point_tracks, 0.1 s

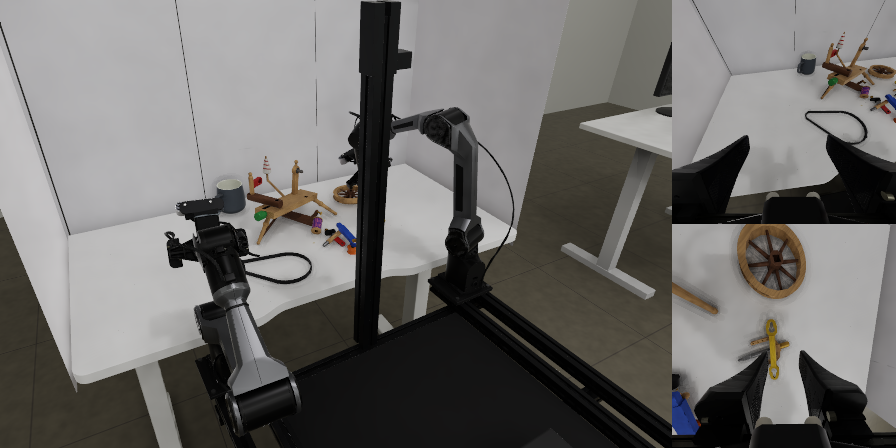R 107 -104 1393, 17 62 77, 84 -50 22, 37. L -265 50 940, -33 8 94, 93 -14 34, 100. Camera 705, 0 -87 -50
0: (366.3, 161.4, 1.301)
1: (363.5, 194.5, 1.387)
2: (378.8, 185.3, 1.400)
10: (211.2, 246.1, 0.827)
11: (236.2, 243.6, 0.961)
12: (176.3, 253.1, 0.920)

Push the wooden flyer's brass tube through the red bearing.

0: (353.1, 172.7, 1.336)
1: (354.1, 204.3, 1.422)
2: (368.4, 194.0, 1.434)
